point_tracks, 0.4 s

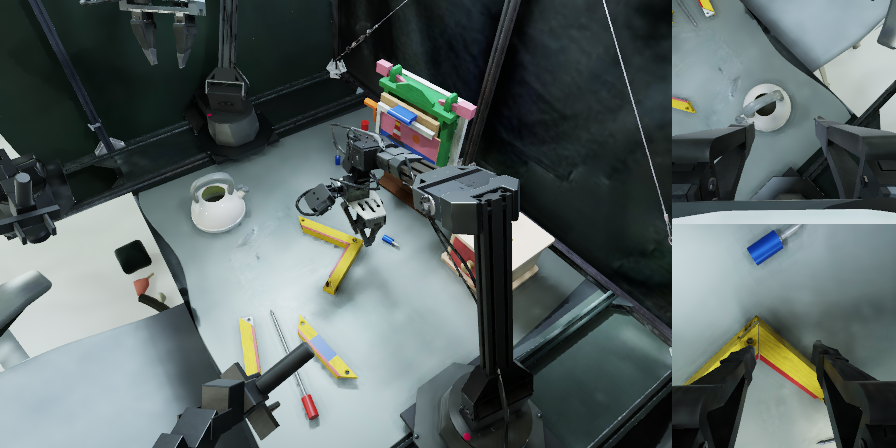R 57 26 949, 0 79 61, 36 57 -74, 41. L -318 -310 840, -8 93 36, -98 -15 14, 48. Camera 794, -1 -65 -76
0: (364.5, 189.1, 0.877)
1: (356.7, 228.2, 0.972)
2: (368.3, 244.9, 0.927)
10: (164.2, -10.7, 0.796)
11: (151.4, 58.7, 0.844)
12: (184.4, 62.0, 0.835)

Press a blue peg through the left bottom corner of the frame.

0: (365.9, 188.0, 0.883)
1: (361.9, 227.0, 0.979)
2: (368.7, 243.2, 0.934)
10: (164.2, -10.7, 0.796)
11: (151.5, 58.7, 0.844)
12: (184.5, 61.9, 0.835)
